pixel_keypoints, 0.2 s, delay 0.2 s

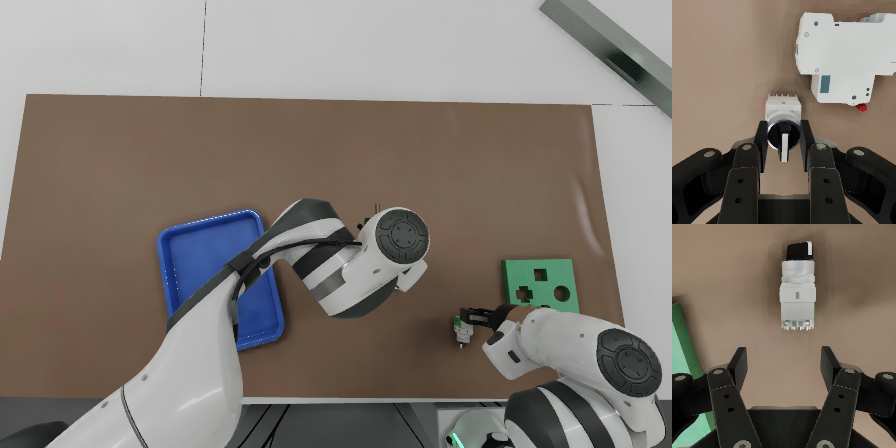R 333 209 668, -1 15 99, -99 -12 1, 62. L 74 66 688, -2 15 99, 1 99 -15, 28. Camera 751, 2 -15 -99

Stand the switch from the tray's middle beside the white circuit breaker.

R674652498658640499626635497 L538537500531549503530536497
